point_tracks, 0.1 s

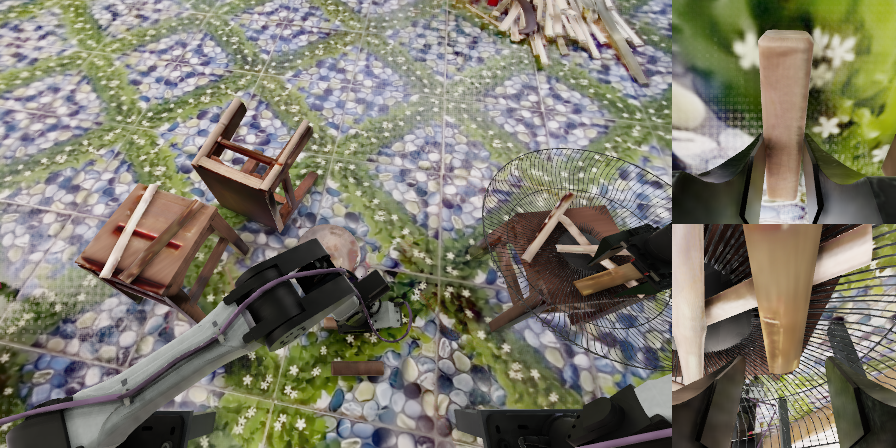R 545 105 610, 1 57 82, 28 79 -55, 65. L 39 267 827, 28 47 84, 1 87 -49, 29. Camera 875, 0 -47 -88
0: (662.0, 245.9, 0.511)
1: (593.7, 258.3, 0.633)
2: (626.7, 296.0, 0.587)
10: (338.3, 312.4, 0.726)
11: (350.6, 332.1, 0.815)
12: (350.0, 313.6, 0.839)

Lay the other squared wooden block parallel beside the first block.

0: (655.6, 249.1, 0.524)
1: (590.1, 259.3, 0.647)
2: (622.1, 296.5, 0.602)
10: (340.0, 311.4, 0.728)
11: (352.2, 325.3, 0.824)
12: (352.0, 317.7, 0.833)
